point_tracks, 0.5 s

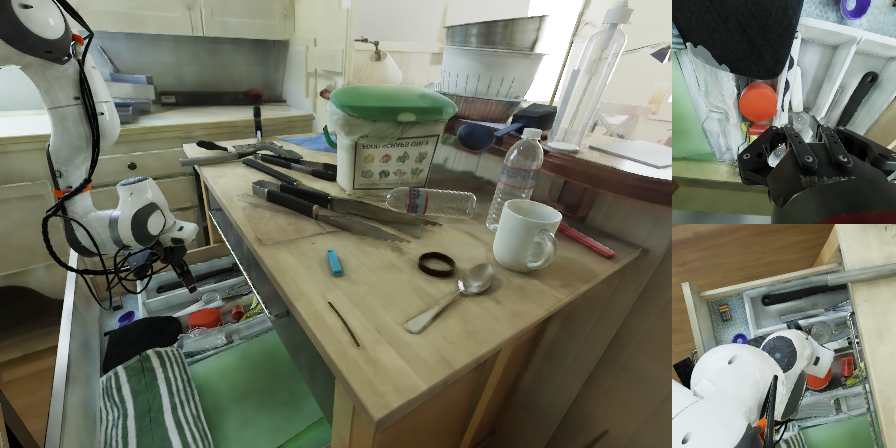R -422 178 953, 13 81 57, -64 -37 67, 34. Camera 312, 4 -88 -48
0: (172.8, 254.1, 0.885)
1: (193.3, 290.3, 0.935)
2: (186.9, 281.0, 0.971)

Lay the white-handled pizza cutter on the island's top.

0: (174.4, 259.6, 0.894)
1: (194.1, 294.7, 0.948)
2: (187.7, 284.6, 0.984)
